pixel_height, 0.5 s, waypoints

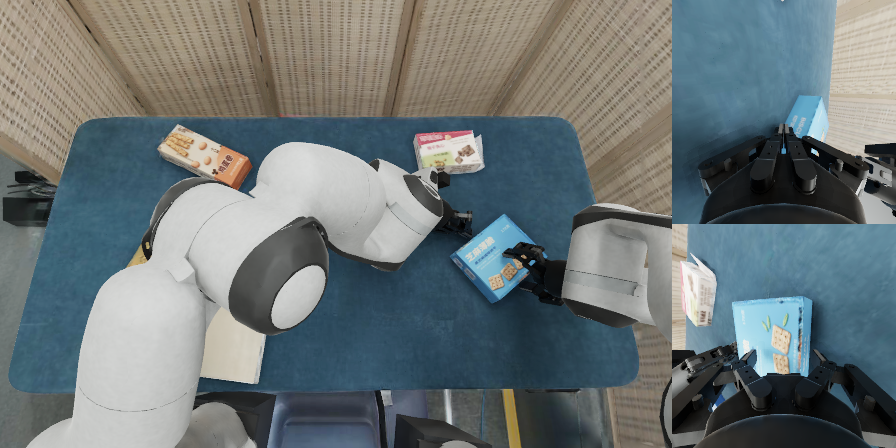R 419 824 201, -31 87 37, 53 49 -69, 85. L 324 848 301, 77 62 -14, 61 -79 -10, 1. Camera 873, 1 94 35, 100 -1 0

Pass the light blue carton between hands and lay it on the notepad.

R510263047499500497499 L470235022500500499499
